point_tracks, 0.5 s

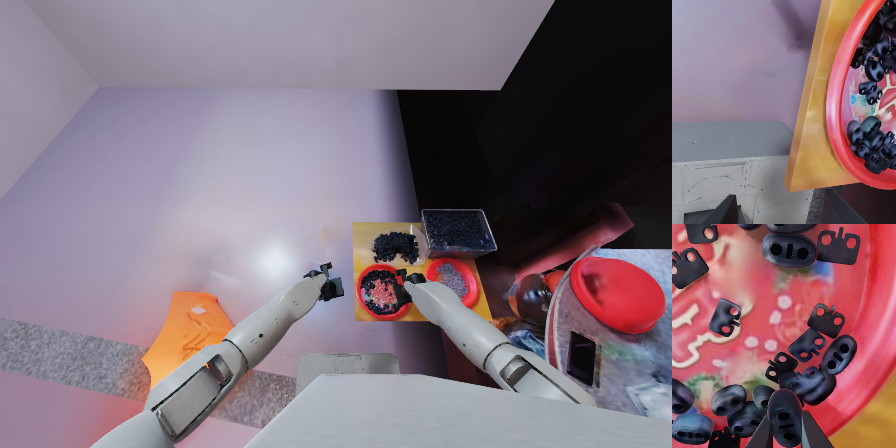R 288 321 1024, -1 50 86, 98 -15 10, 13. L 8 281 972, 37 40 84, 91 -33 -25, 37. Base. Camera 1106, 0 -49 -87
0: (410.4, 291.1, 0.921)
1: (399.0, 299.0, 1.023)
2: (406.2, 297.6, 1.026)
10: (326.1, 287.3, 0.872)
11: (344.5, 290.7, 0.965)
12: (331.7, 294.3, 0.980)
base: (0.000, 0.000, 0.000)

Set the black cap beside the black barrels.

0: (425.7, 304.4, 0.903)
1: (414.5, 313.0, 1.001)
2: (418.3, 308.5, 1.010)
10: (326.1, 287.3, 0.872)
11: (344.6, 290.6, 0.965)
12: (331.6, 294.4, 0.980)
